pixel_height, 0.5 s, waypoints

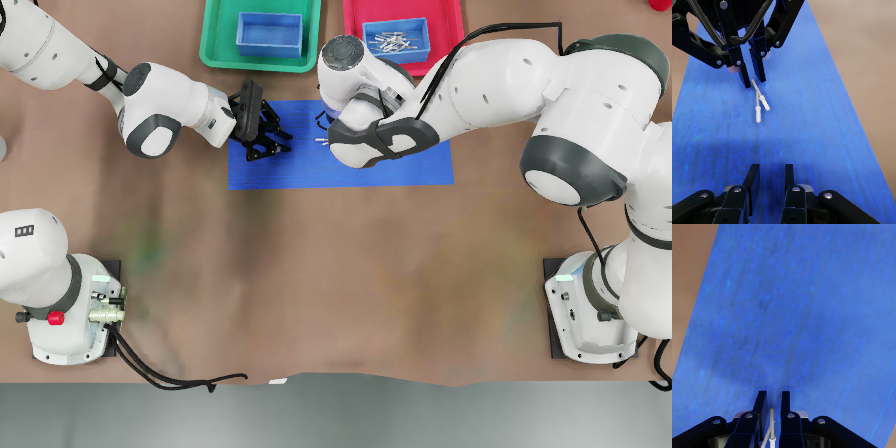R 5 1240 488, 1 100 -2, 38 -2 -92, 15. L -125 1240 472, 69 72 -7, -11 0 -99, 24. Camera 1257, -1 97 23, 100 1 0

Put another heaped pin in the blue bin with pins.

R344134016502503501501 L285143015499500501501
